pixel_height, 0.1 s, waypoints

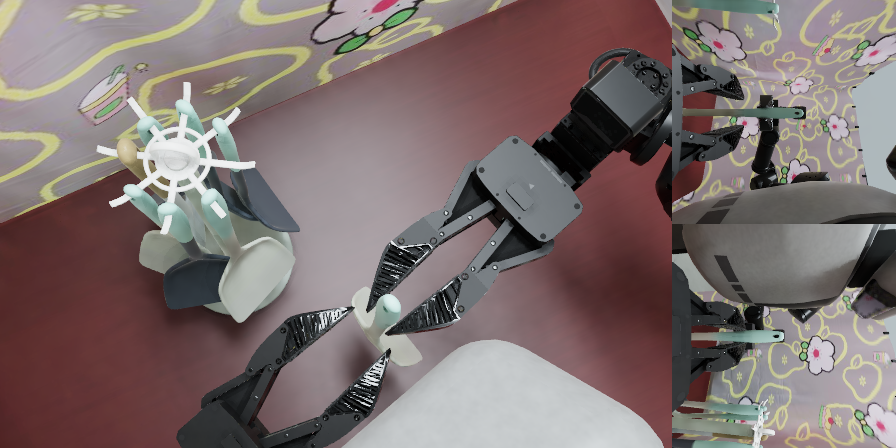R 40 633 69, -76 0 -65, -65 0 76, 19. L 21 672 53, 74 -19 64, 65 1 -76, 40. Camera 1017, 0 98 21, 100 0 0

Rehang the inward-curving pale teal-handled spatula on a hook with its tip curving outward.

R382272378502521494481 L363338345500501499502
